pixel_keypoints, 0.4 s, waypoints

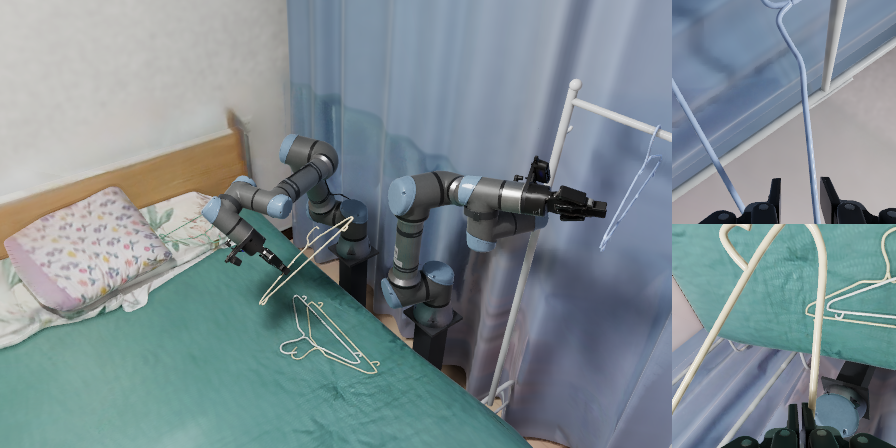R -163 149 1864, 72 65 25, -29 -4 96, 6. L 599 -33 1314, 87 17 -47, -37 -42 -83, 30. Camera 1598, 0 -81 -58

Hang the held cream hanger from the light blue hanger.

R412506498442542489442540485 L708466500763472502762485498
